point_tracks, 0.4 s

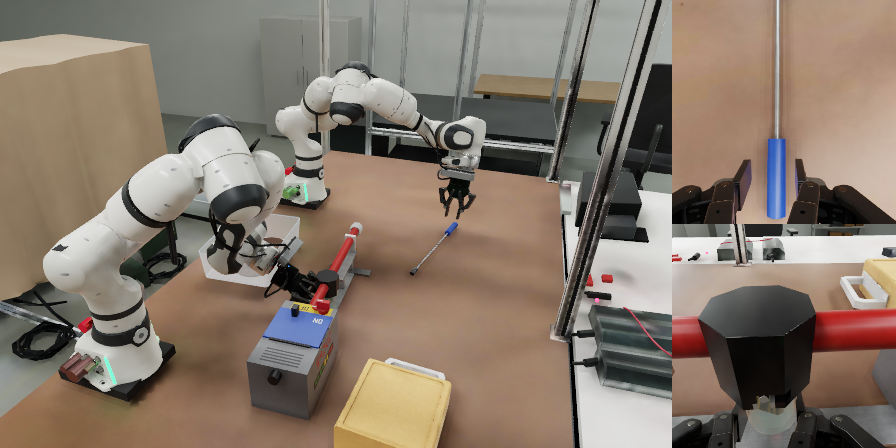R -28 225 1365, 84 54 -5, -33 43 -84, 44. L 437 -36 1795, -17 96 22, -84 -26 48, 42. Camera 890, 0 -88 -47
0: (291.2, 279.8, 1.372)
1: (330.0, 296.7, 1.392)
2: (322.1, 309.5, 1.339)
10: (459.6, 183.2, 1.769)
11: (444.5, 212.5, 1.810)
12: (460.4, 216.6, 1.780)

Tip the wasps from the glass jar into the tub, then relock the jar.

0: (291.6, 285.8, 1.381)
1: (327.9, 306.3, 1.385)
2: (324.8, 311.3, 1.364)
10: (459.6, 183.2, 1.769)
11: (444.6, 212.5, 1.810)
12: (460.3, 216.6, 1.781)
